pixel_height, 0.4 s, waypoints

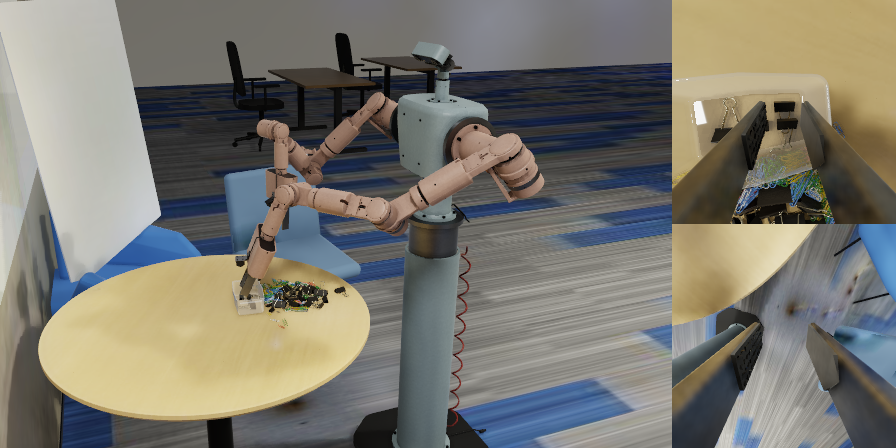R -192 756 2077, -3 100 -3, -61 0 79, 43. L -269 815 1689, -39 91 10, -15 -17 97, 32. Camera 856, 0 34 94, 100 0 0

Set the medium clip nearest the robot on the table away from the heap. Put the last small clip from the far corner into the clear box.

R299238088497445500499 L261281077490528488499
